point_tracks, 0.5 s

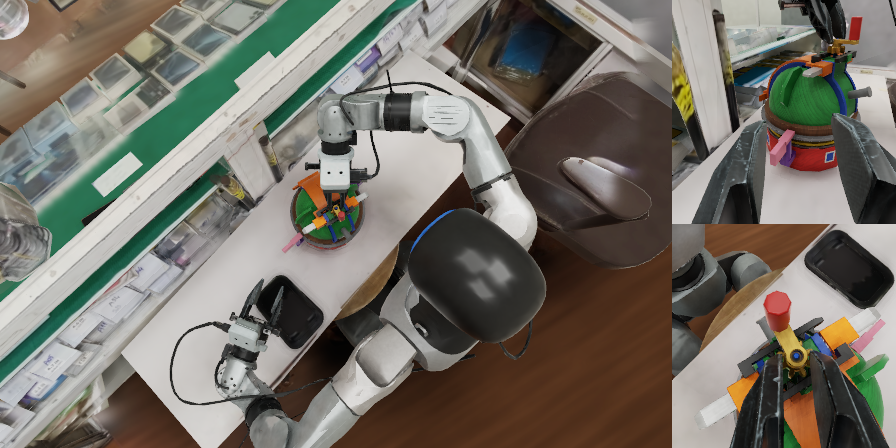R 1 -37 766, 1 85 52, -100 1 1, 13. L -121 119 756, 35 -92 17, 94 34 -9, 33. Camera 919, 0 -24 -97
0: (335.5, 143.6, 0.704)
1: (345.1, 204.5, 0.766)
2: (327.6, 204.6, 0.766)
10: (245.8, 350.7, 0.735)
11: (284.1, 292.9, 0.753)
12: (257.7, 282.8, 0.758)

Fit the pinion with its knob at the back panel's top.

0: (335.3, 145.1, 0.708)
1: (341.7, 205.5, 0.770)
2: (331.2, 205.6, 0.771)
10: (245.7, 350.7, 0.735)
11: (283.8, 292.8, 0.753)
12: (258.0, 282.8, 0.758)
